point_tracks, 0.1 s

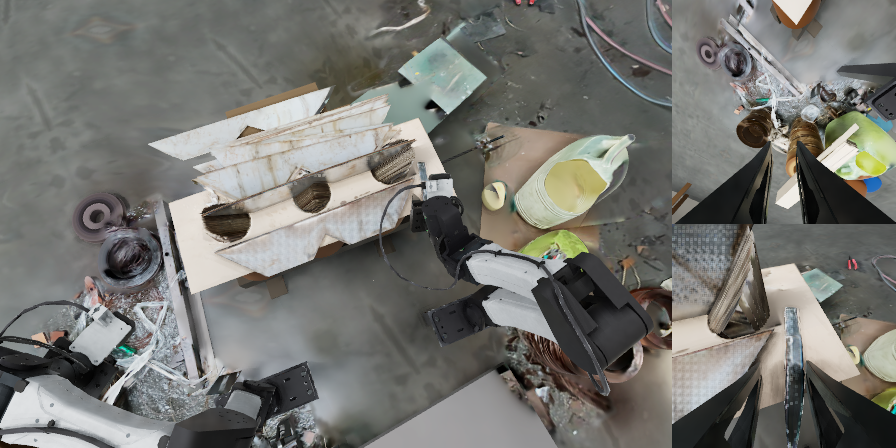R 210 -63 915, -9 -59 80, 99 -11 3, 46. L -409 241 667, -13 18 97, 86 52 2, 27. Camera 892, 0 -26 -96
0: (439.7, 227.4, 0.819)
1: (410.4, 199.1, 0.914)
2: (437.6, 196.1, 0.916)
10: (62.4, 376.2, 0.551)
11: (112.9, 369.3, 0.668)
12: (89.3, 355.4, 0.667)

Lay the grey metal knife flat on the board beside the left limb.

0: (441.7, 232.6, 0.829)
1: (413.3, 205.5, 0.928)
2: (440.5, 202.5, 0.928)
10: (62.4, 376.2, 0.551)
11: (113.1, 369.4, 0.668)
12: (89.1, 355.3, 0.667)
